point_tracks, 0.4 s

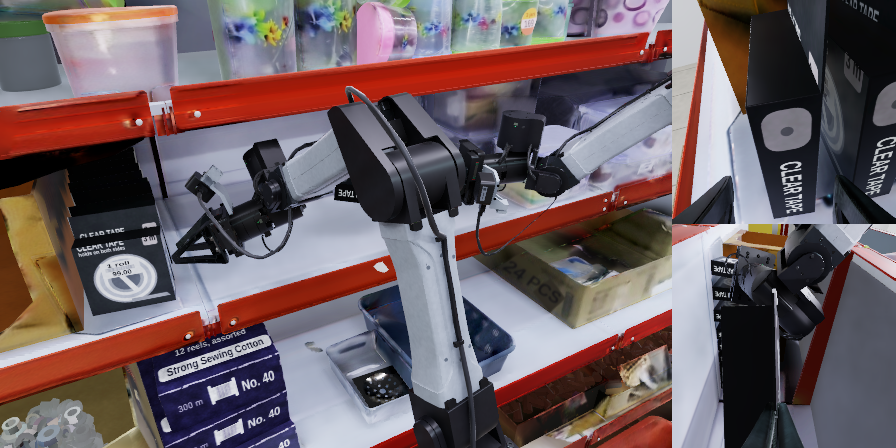R 152 -81 810, -95 13 -27, 4 -84 -54, 2. L -237 40 733, -91 41 -7, -20 -29 93, 50. Camera 758, -4 -89 -45
0: (485.4, 170.4, 0.843)
1: (423.8, 182.7, 0.816)
2: (425.6, 171.2, 0.804)
10: (254.7, 218.1, 0.741)
11: (185.8, 242.1, 0.766)
12: (181.2, 257.7, 0.701)

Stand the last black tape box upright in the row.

0: (485.4, 170.4, 0.843)
1: (423.9, 182.1, 0.815)
2: (425.6, 171.7, 0.805)
10: (256.1, 202.0, 0.731)
11: (184.5, 222.3, 0.755)
12: (180.7, 239.7, 0.691)
